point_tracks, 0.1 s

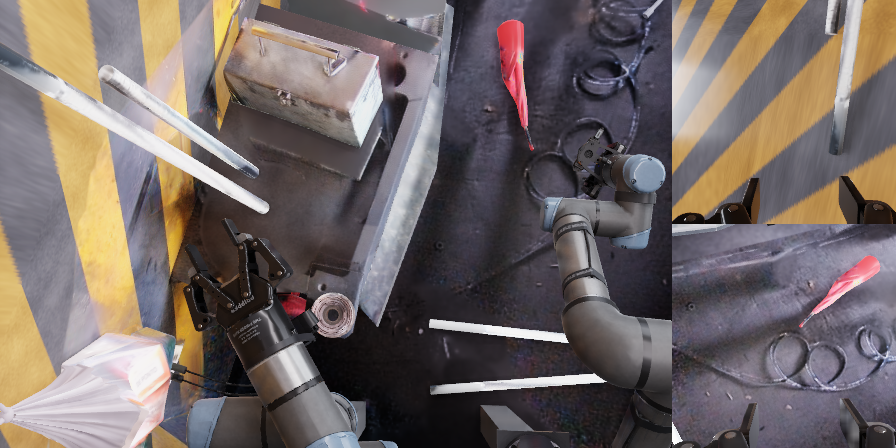R 634 -134 1655, 4 -11 99, 50 -86 -12, 58. L -157 18 843, -50 -84 23, -81 54 22, 57. Camera 2526, -13 -16 -98
0: (611.0, 171.0, 1.536)
1: (584.6, 183.2, 1.660)
2: (601.8, 155.6, 1.650)
10: (255.8, 321.6, 0.816)
11: (187.2, 254.9, 0.851)
12: (234.7, 221.7, 0.834)

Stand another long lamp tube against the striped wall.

0: (609.4, 173.4, 1.639)
1: (586.7, 186.8, 1.763)
2: (601.1, 160.0, 1.755)
10: (255.9, 321.5, 0.816)
11: (187.2, 254.8, 0.852)
12: (234.8, 221.5, 0.835)
